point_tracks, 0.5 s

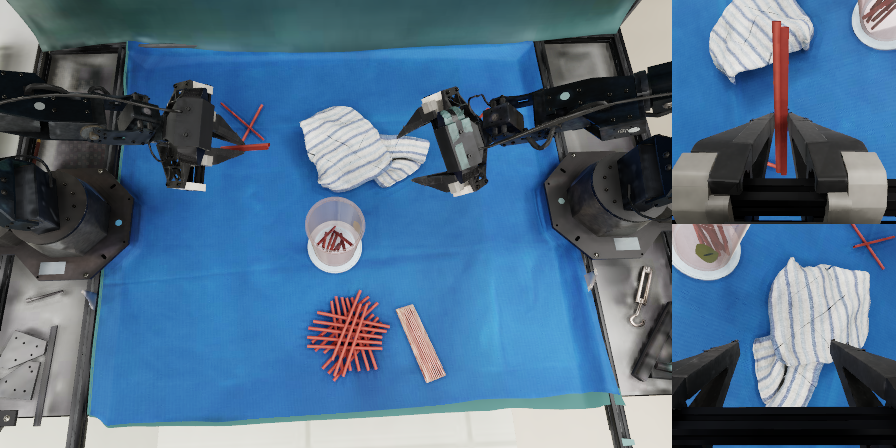R 119 -106 712, -70 17 70, -35 -93 -13, 67. L -154 -119 700, 68 6 73, -9 100 1, 8. Camera 795, 1 -32 -95
0: (482.2, 133.5, 0.628)
1: (420.7, 182.7, 0.717)
2: (402.6, 130.5, 0.706)
10: (162.2, 131.0, 0.612)
11: (235.8, 155.9, 0.700)
12: (237.4, 138.0, 0.700)

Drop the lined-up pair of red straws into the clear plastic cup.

0: (493.9, 120.6, 0.648)
1: (445.5, 169.0, 0.754)
2: (422.3, 121.6, 0.742)
10: (181.2, 144.9, 0.597)
11: (265.5, 164.0, 0.660)
12: (265.8, 150.5, 0.662)
